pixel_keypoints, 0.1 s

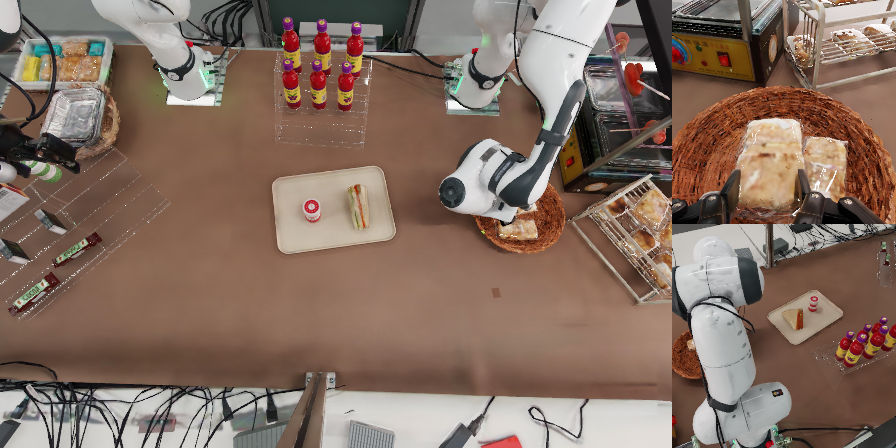R 516 -59 997, 74 3 68, 23 93 -29, 51. Camera 1042, 1 -32 -95

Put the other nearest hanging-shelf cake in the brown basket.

R646457519662458513665473524
